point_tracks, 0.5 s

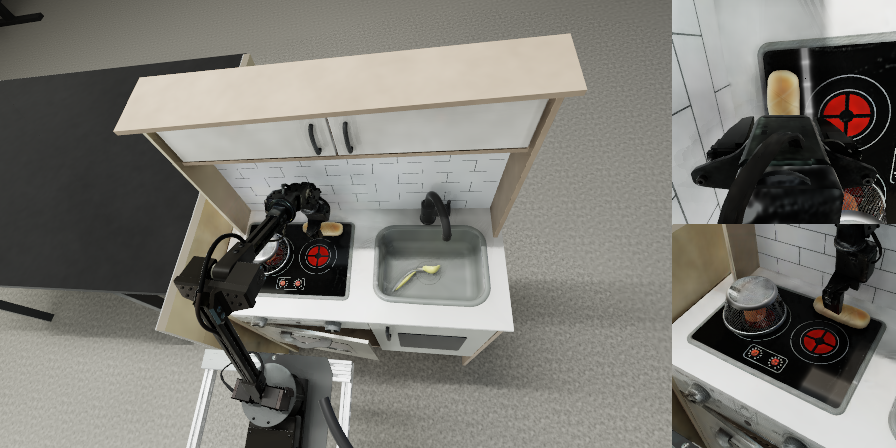R -39 -4 825, 20 35 92, -15 93 -32, 53. Camera 766, -19 -46 -87
0: (304.7, 201.0, 0.715)
1: (321.7, 207.7, 0.837)
2: (316.5, 237.2, 0.813)

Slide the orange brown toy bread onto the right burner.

0: (308.3, 206.1, 0.741)
1: (324.4, 211.7, 0.863)
2: (319.3, 240.8, 0.839)
